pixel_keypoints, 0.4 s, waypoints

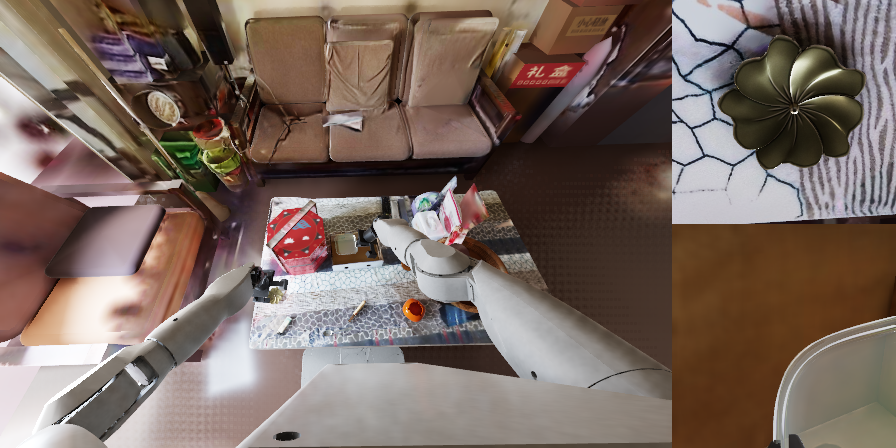R 108 103 1054, -47 49 74, -88 -16 -45, 3. L -300 290 941, 2 52 86, -4 86 -51, 89. Base. Camera 1046, -2 -52 -86

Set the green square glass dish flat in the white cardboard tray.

R535519529521534524520534530 L424587507431617506436580506 B500500500
